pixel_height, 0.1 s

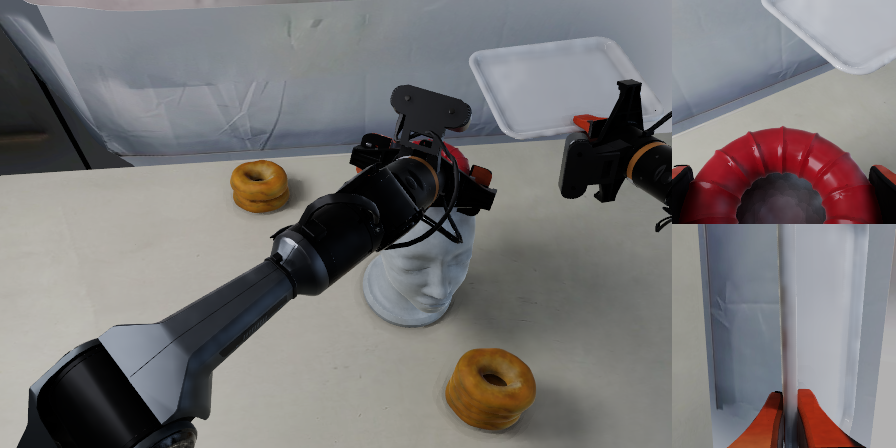R 355 492 555, -17 37 91, -7 -93 36, 8. L 120 451 442, 37 52 77, 90 0 -43, 93. Camera 727, 0 79 61, 100 0 0

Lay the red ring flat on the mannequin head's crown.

R584127234500500500492 L434163276501500499507
